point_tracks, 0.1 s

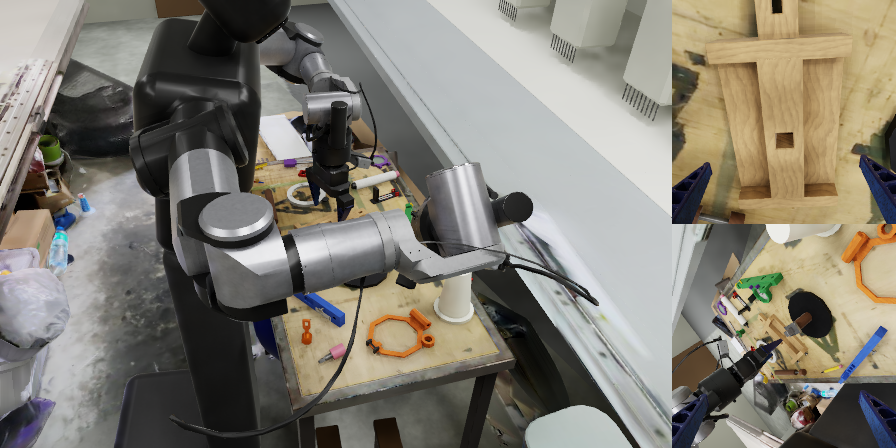R 134 24 957, 1 11 99, -39 92 -10, 103. L -18 -27 1411, 0 79 62, 56 51 -65, 103. Camera 905, 0 -79 -62
0: (428.3, 231.2, 0.837)
1: (431.3, 204.2, 0.963)
2: (403.5, 273.1, 0.950)
10: (328.2, 171.2, 1.336)
11: (342.9, 226.0, 1.370)
12: (315.1, 200.4, 1.451)

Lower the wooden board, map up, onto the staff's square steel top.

0: (428.4, 231.2, 0.837)
1: (431.3, 204.2, 0.963)
2: (403.5, 273.1, 0.951)
10: (328.7, 174.7, 1.343)
11: (343.5, 228.9, 1.377)
12: (315.6, 203.5, 1.457)
